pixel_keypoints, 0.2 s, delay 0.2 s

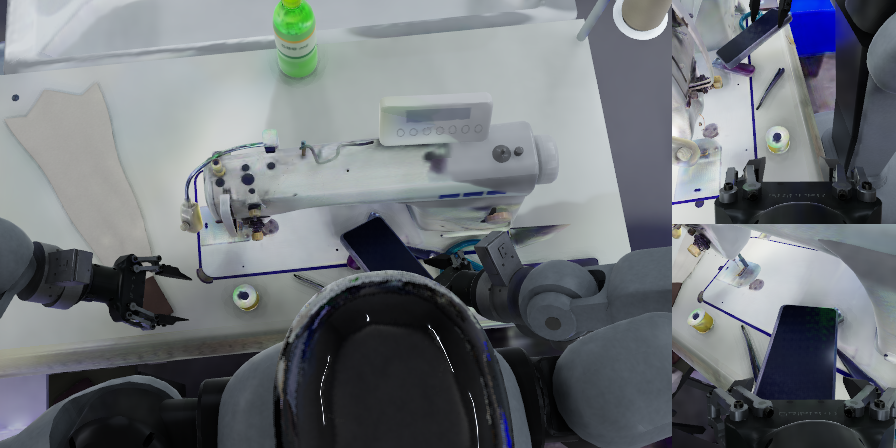R 103 83 1204, -57 -4 82, 71 -52 47, 93. L -221 109 1157, 66 21 72, -4 97 -25, 58. Camera 1259, 0 -25 -97

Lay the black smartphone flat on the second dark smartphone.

R641605502569617509599571493 L280592500348653500353570500
